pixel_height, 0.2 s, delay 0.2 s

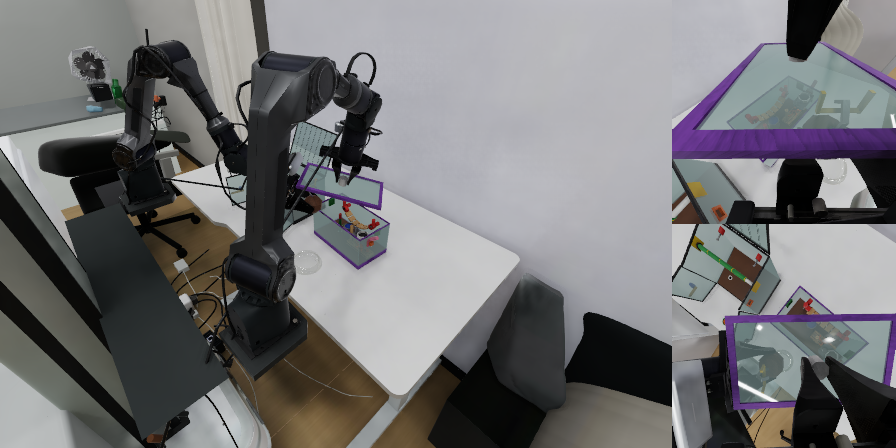R 22 407 720, -16 95 26, 97 20 -16, 22. L -64 475 703, 83 54 -13, -16 1 -99, 48. Camera 653, 0 61 79, 100 0 0

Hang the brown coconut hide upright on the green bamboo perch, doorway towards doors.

R344178246500500500478 L310202184500500500492
